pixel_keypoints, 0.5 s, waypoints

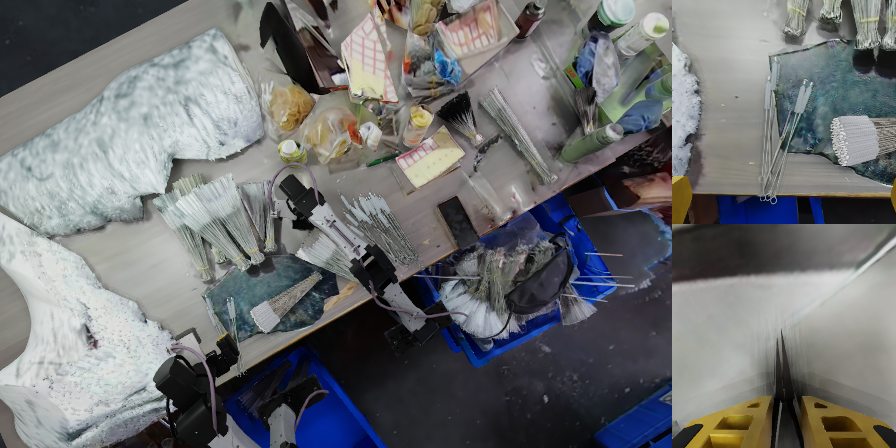R -110 -11 1334, -22 24 95, 11 -96 27, 13. L -318 307 1018, -23 -29 93, 87 -50 6, 94. Camera 1341, 0 -11 -99

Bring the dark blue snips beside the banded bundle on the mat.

R466488436461506443461497440 L367735500
